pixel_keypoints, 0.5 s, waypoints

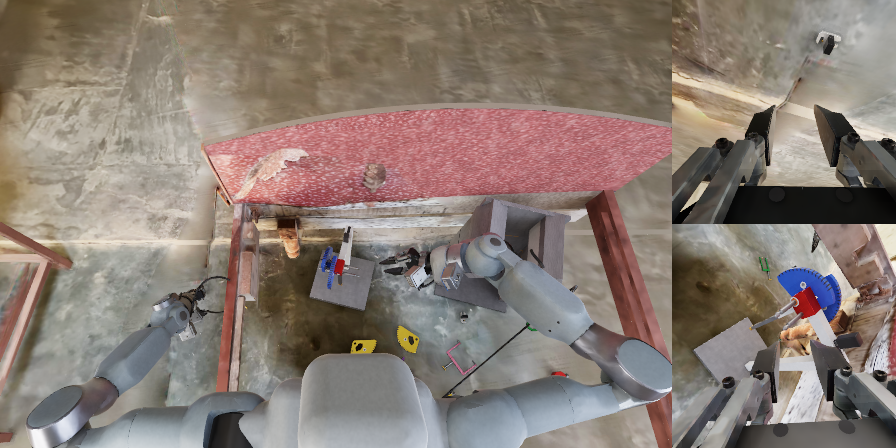R 140 123 1130, -75 15 64, -47 -80 -37, 28. L -481 227 1374, -8 -13 99, -93 36 -3, 33. Camera 1549, 0 -40 -91

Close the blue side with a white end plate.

R586558500553575501544552499 L351640600355614587366612587
